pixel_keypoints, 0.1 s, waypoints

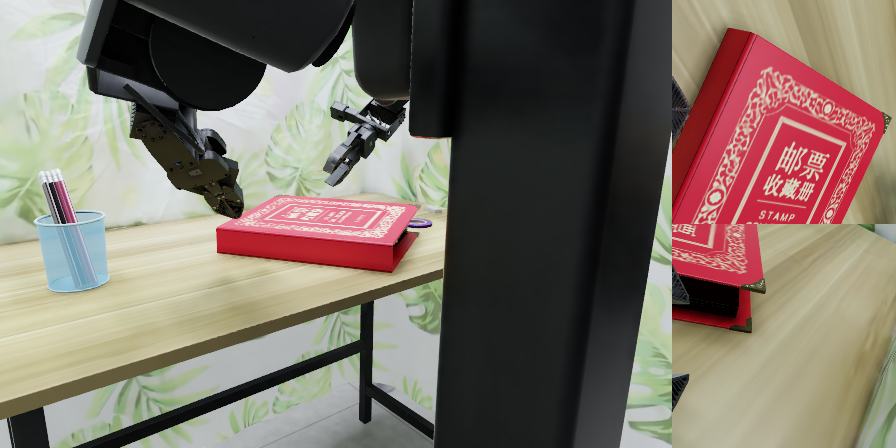R -14 -115 1200, -60 71 -38, 7 52 85, 45. L -160 -25 777, 21 47 85, 96 -26 -9, 0. Camera 269, 0 -97 -24

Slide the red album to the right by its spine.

R523387501493421504495443497 L369417500409480498397485499
